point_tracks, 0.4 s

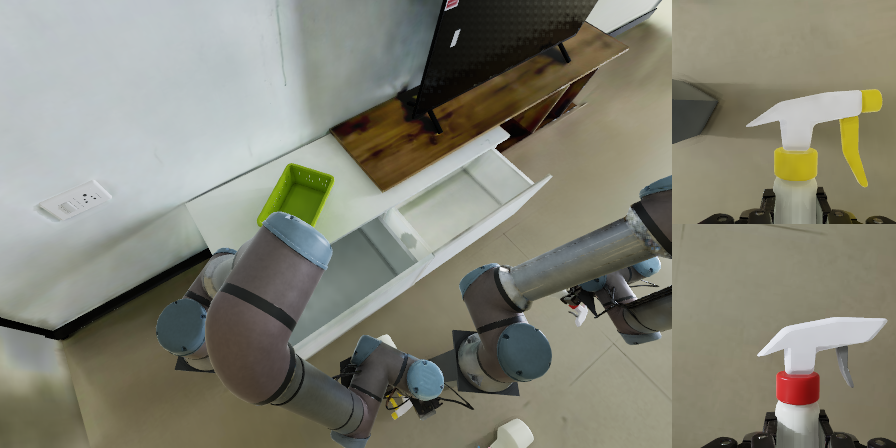R 806 255 1146, -7 50 86, -75 55 -37, 29. L 181 458 962, -2 43 90, -91 37 -20, 29. Camera 1411, 2 -47 -88
0: (592.6, 285.4, 1.042)
1: (570.4, 292.6, 1.155)
2: (563.5, 301.5, 1.137)
10: (406.5, 380.3, 0.854)
11: (390.3, 384.1, 0.958)
12: (404.9, 376.4, 0.967)

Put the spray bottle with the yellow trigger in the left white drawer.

0: (575.7, 238.1, 1.012)
1: (550.7, 252.8, 1.119)
2: (550.7, 257.8, 1.109)
10: (388.5, 335.0, 0.783)
11: (380.3, 342.8, 0.889)
12: (384.6, 336.5, 0.896)
